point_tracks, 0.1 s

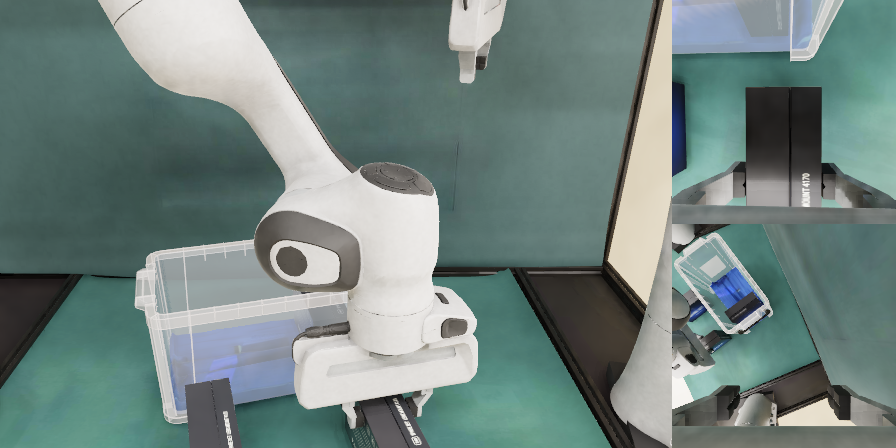R 188 -213 821, 1 91 43, 37 -40 84, 78. L 55 212 685, -1 91 42, 97 -10 23, 54. Camera 563, 0 -91 -42
0: (482.4, -28.5, 0.770)
1: (467.4, 74.0, 0.780)
2: (480.3, 60.9, 0.862)
10: (389.0, 322.6, 0.634)
11: (415.3, 406.1, 0.693)
12: (353.0, 417.1, 0.676)

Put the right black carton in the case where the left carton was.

0: (482.4, -28.5, 0.770)
1: (467.3, 74.0, 0.780)
2: (480.3, 60.9, 0.862)
10: (389.1, 322.7, 0.634)
11: (414.2, 406.3, 0.693)
12: (354.4, 417.0, 0.677)
